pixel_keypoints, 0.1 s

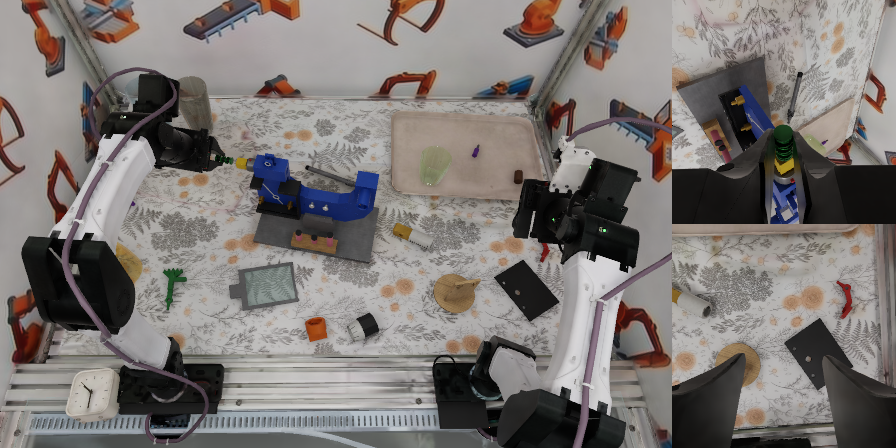R 363 -4 839, 4 -26 96, 100 8 -2, 63. L -241 -132 923, 8 -1 100, 17 -98 -2, 14. Camera 954, 2 -49 -87

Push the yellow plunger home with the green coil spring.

R727527500677494500720500500 L360389505385396505383411504
